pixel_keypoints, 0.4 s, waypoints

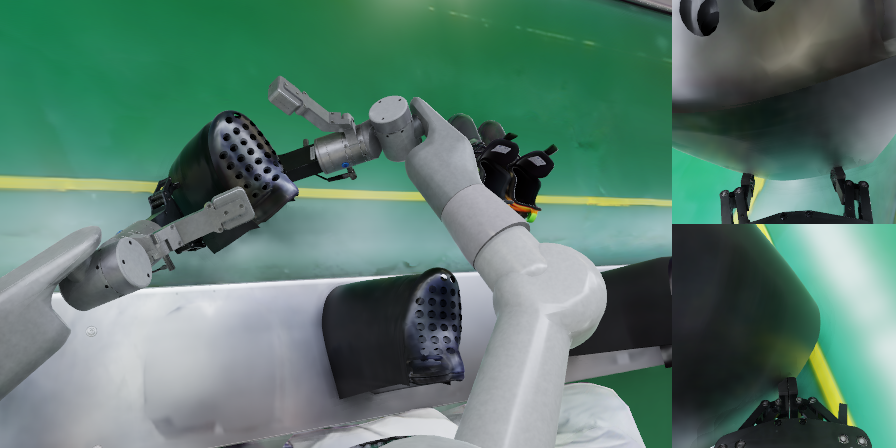R -151 -62 997, -93 30 20, -7 -71 70, 0. L -220 -18 936, 14 -29 95, 41 89 22, 70. Camera 926, 49 -30 -82

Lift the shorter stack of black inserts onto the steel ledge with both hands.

R471413492400455491401443491 L322522492371524493342441493
